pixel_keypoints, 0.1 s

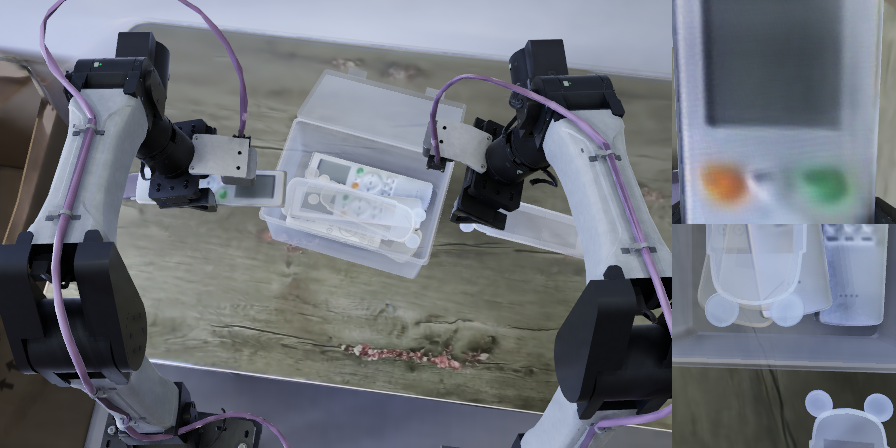R 172 -47 856, -35 29 89, 26 -88 39, 83. L -168 -50 862, 31 35 88, -3 93 -36, 52. Camera 949, 0 -36 -93

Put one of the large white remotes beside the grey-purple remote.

R651391470586489476605386472 L276402516329488518331431512
